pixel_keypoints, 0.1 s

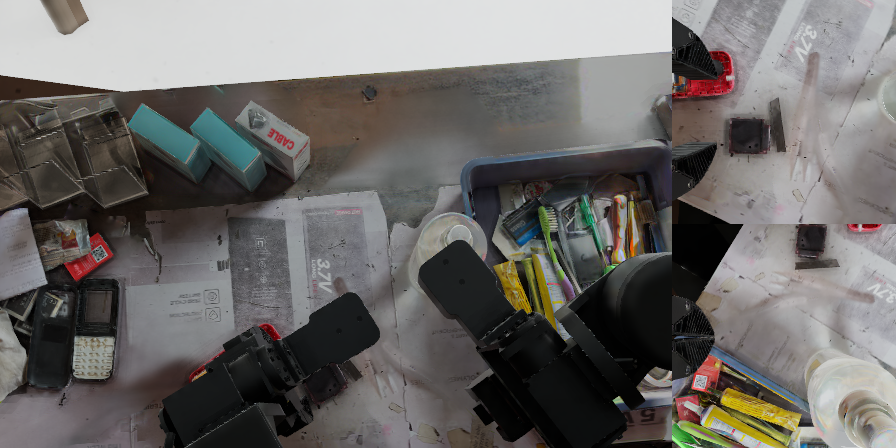R 157 162 789, 0 21 98, 80 -59 12, 0. L -60 166 855, 11 13 98, 51 84 -17, 57. Camera 916, 0 -20 -98

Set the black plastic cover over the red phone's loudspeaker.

R682739499649750499663731499 L468739495495786495458686496
